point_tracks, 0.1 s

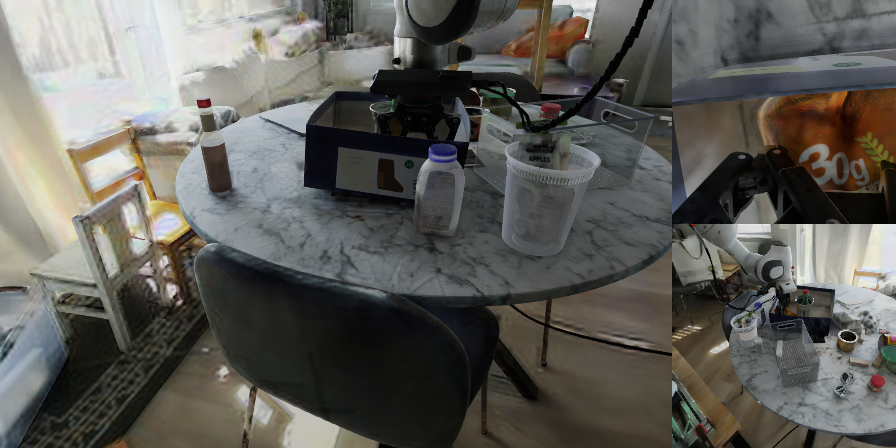R 145 -105 762, 6 87 49, -94 -11 31, 51. Camera 358, -3 -86 -51
0: (419.5, 97.3, 0.704)
1: (437.2, 166.9, 0.751)
2: (397.2, 164.1, 0.773)

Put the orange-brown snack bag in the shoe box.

0: (416.9, 97.6, 0.707)
1: (438.9, 167.4, 0.754)
2: (388.2, 162.8, 0.781)
